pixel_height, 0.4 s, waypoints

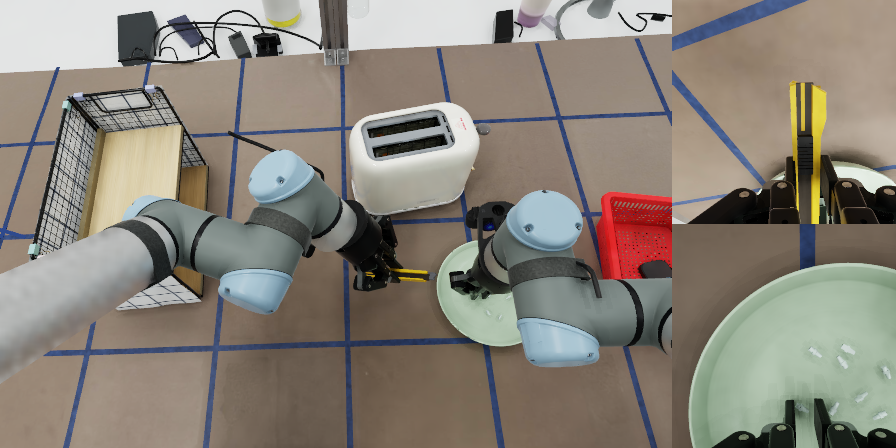R 213 775 224, 0 100 0, 100 0 2, 17. L 58 714 244, 48 87 -15, 30 0 95, 20. Camera 799, -5 90 43, 100 6 0

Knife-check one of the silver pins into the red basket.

R478293018500500500499 L394272085500500500480
